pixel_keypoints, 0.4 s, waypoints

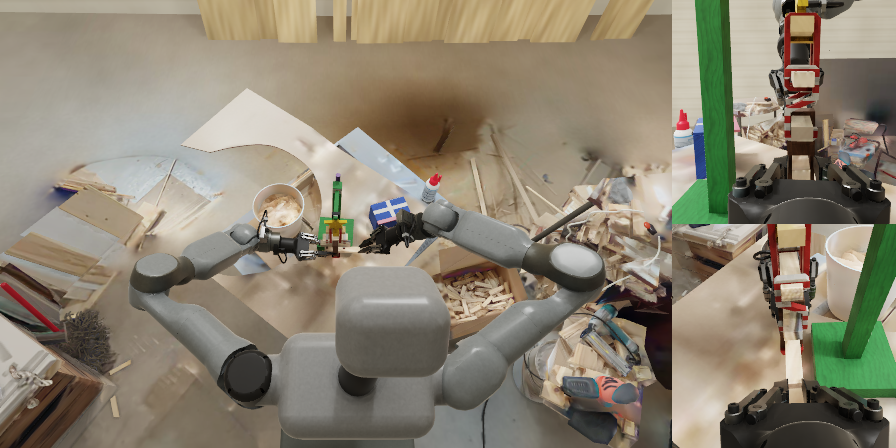R 77 82 1320, -69 34 64, 4 -87 49, 16. L -9 82 1325, 99 9 9, -4 88 -47, 29. Camera 1295, -1 -47 -88

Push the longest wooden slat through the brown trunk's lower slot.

R545521500517543503517535497 L460533500497542505498534495
